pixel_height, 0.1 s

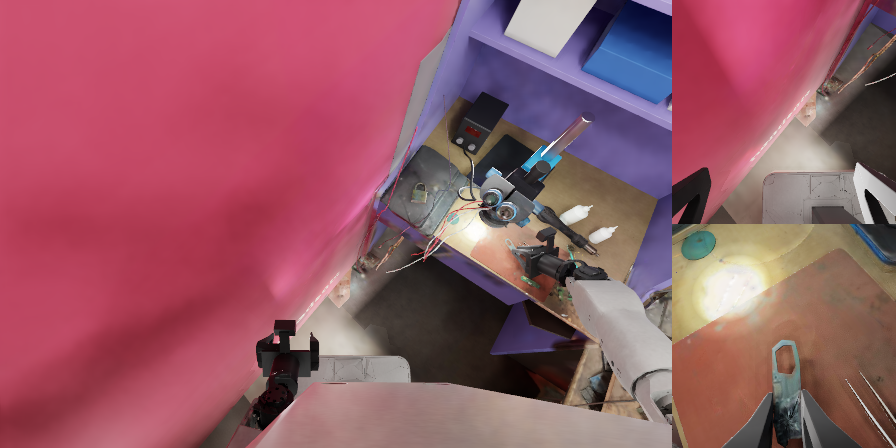R 552 956 308, -36 70 62, 92 14 37, 17. L -103 831 52, 1 76 65, 100 0 -1, 89. Base. Camera 992, 0 92 38, 100 0 0

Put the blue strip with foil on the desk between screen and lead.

R523254041500512499497 L292338161500500500500 B500500500
